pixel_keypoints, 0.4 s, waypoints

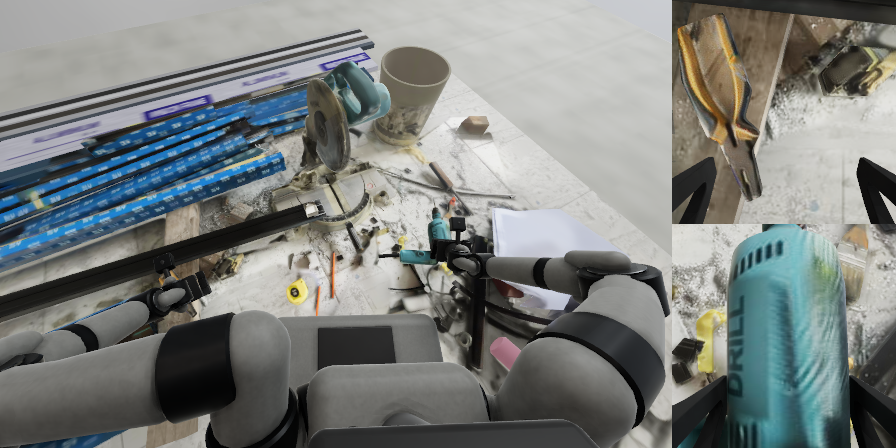R 366 74 904, 1 -14 99, 100 6 0, 72. L -430 192 772, -23 11 97, 88 -39 25, 89. Camera 946, 3 -48 -88

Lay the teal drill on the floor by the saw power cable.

R604487601587479589601482586 L339607500374584501333611498
